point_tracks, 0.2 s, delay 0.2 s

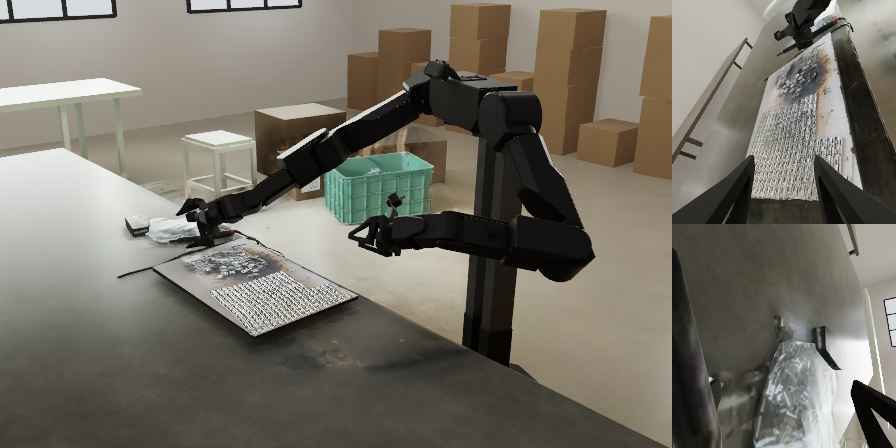R -440 18 2129, -87 37 33, -33 -93 18, 99. L 52 36 1717, -86 11 50, 50 40 77, 46. Camera 803, 0 -94 -34
0: (218.5, 214.5, 2.090)
1: (191.0, 249.1, 2.118)
2: (179.1, 211.2, 2.140)
10: (404.0, 234.0, 1.657)
11: (364.6, 244.6, 1.742)
12: (351.1, 233.9, 1.692)

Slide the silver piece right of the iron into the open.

0: (219.6, 216.3, 2.090)
1: (192.3, 251.2, 2.118)
2: (179.8, 213.1, 2.139)
